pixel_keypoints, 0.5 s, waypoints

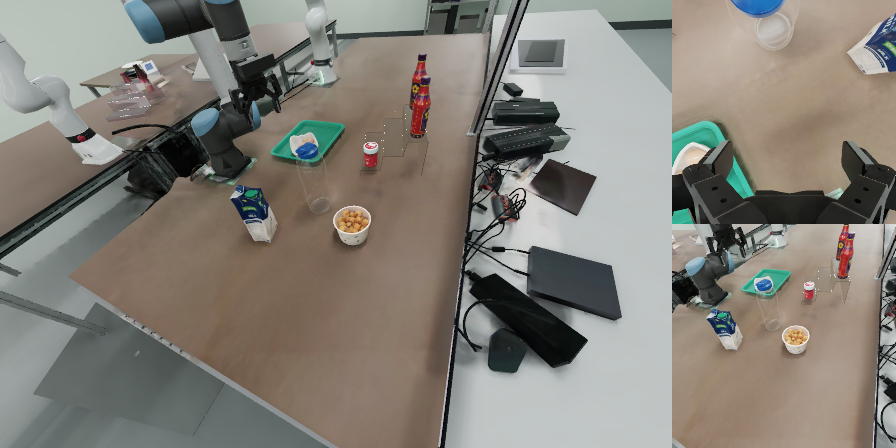R -214 -323 715, 14 64 75, -73 58 -36, 85. Camera 622, -12 -64 -76

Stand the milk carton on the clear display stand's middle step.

R382379396411421435397457386
